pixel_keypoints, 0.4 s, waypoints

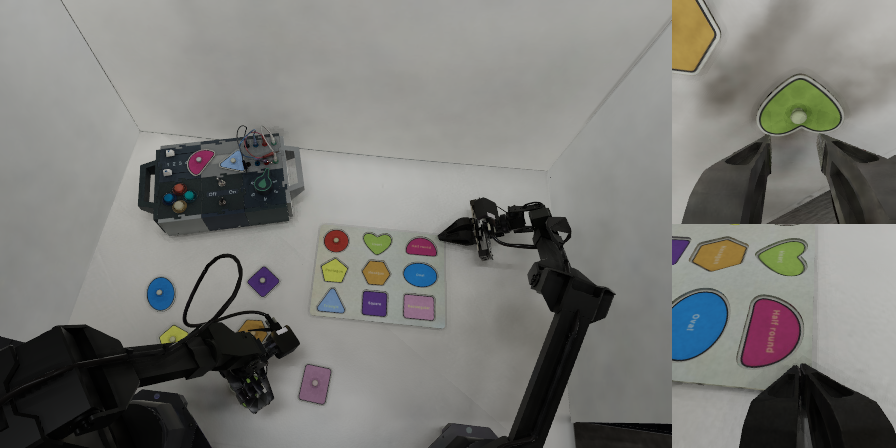R 266 32 1010, -86 22 45, 1 -89 45, 0. L -193 321 822, -21 55 81, 56 74 -36, 31. Camera 934, 1 -44 -90

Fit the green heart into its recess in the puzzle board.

L407718521411761514398724517
